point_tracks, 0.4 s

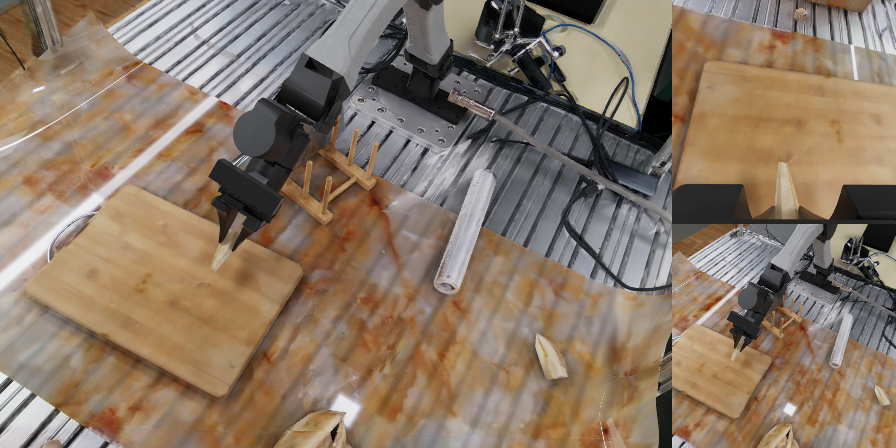R -155 24 872, -53 83 18, -84 -54 -1, 18. Camera 800, 13 -59 -80
0: (272.6, 171.9, 0.850)
1: (242.1, 247.4, 0.872)
2: (220.2, 233.5, 0.872)

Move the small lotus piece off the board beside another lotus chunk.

0: (278.5, 181.6, 0.834)
1: (247.5, 257.8, 0.857)
2: (228.5, 246.5, 0.856)
